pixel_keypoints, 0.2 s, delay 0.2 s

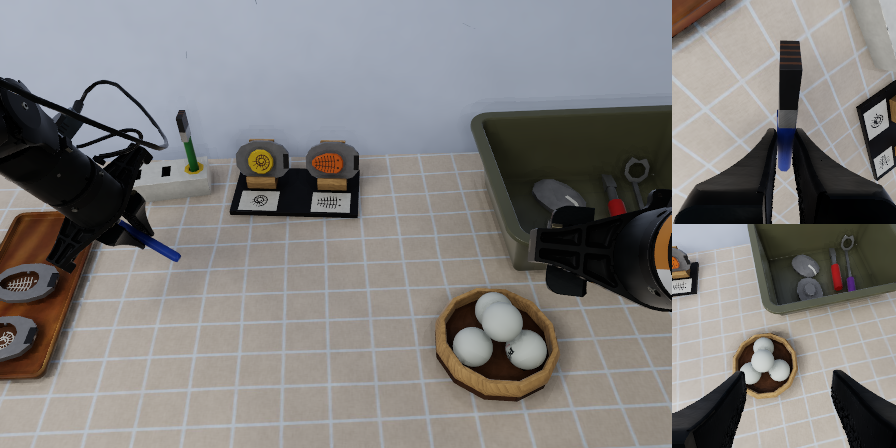R 199 25 398, 12 8 99, 99 11 -13, 65. L -225 11 629, 21 42 88, 47 -83 29, 11. Camera 525, -2 -70 -71

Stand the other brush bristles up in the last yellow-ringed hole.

R860546499712540500842562499 L221391548272397554258408567
